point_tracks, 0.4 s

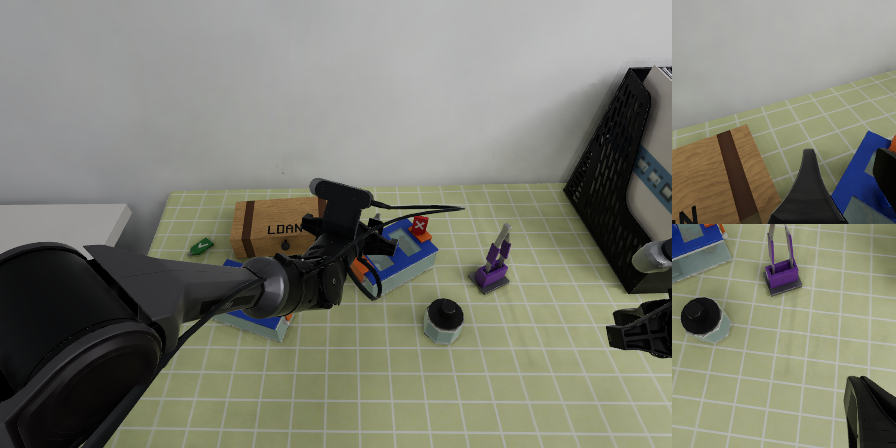R 333 109 431, -4 14 99, 99 -10 5, 0. L 43 -12 619, 34 -37 86, 93 27 -25, 40. Camera 567, -3 -67 -74
0: (744.7, 335.9, 0.312)
1: (619.8, 320.8, 0.430)
2: (636.5, 318.9, 0.431)
10: (337.1, 247.7, 0.516)
11: (379.6, 221.8, 0.612)
12: (345.0, 212.0, 0.627)

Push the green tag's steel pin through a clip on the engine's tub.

0: (744.7, 336.0, 0.312)
1: (619.8, 321.0, 0.430)
2: (636.6, 319.0, 0.431)
10: (299.8, 213.0, 0.534)
11: (346.2, 208.5, 0.637)
12: (314.4, 196.2, 0.653)
